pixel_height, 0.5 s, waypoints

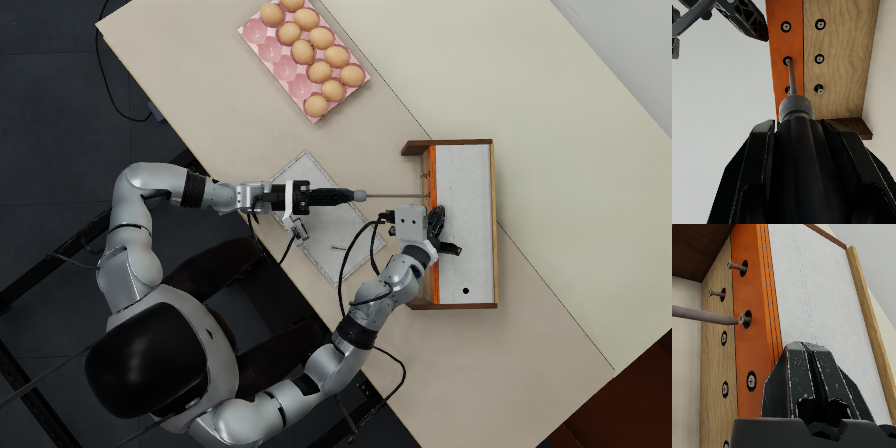R 182 1091 64, 46 50 73, 82 -56 -13, 0. L 15 1123 89, 100 1 0, -1 100 6, 26. Camera 1221, 0 100 4, 100 0 0

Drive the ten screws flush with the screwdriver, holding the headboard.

R436214114496500505500 L341197101411500496474
